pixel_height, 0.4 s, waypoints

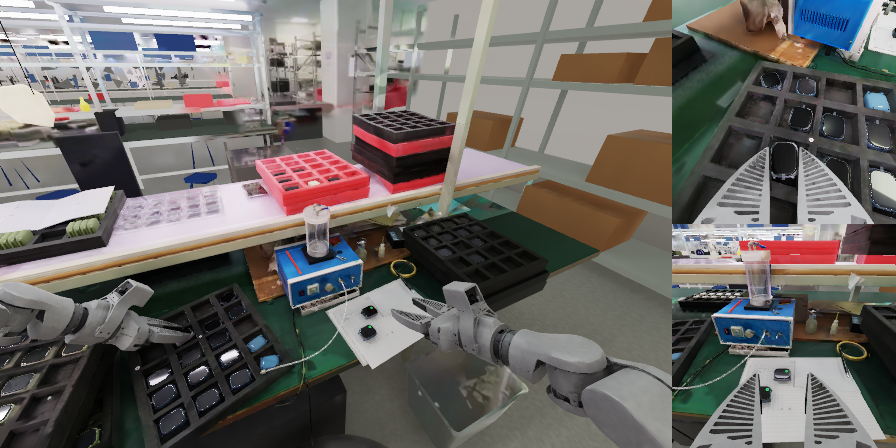R 176 518 473, -45 47 76, 86 0 51, 61. L -415 616 475, 35 80 49, 82 0 -57, 34. Base. Camera 671, 0 51 86, 100 0 0

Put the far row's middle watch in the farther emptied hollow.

R407308153500500500501 L180334050500500500497 B500500500
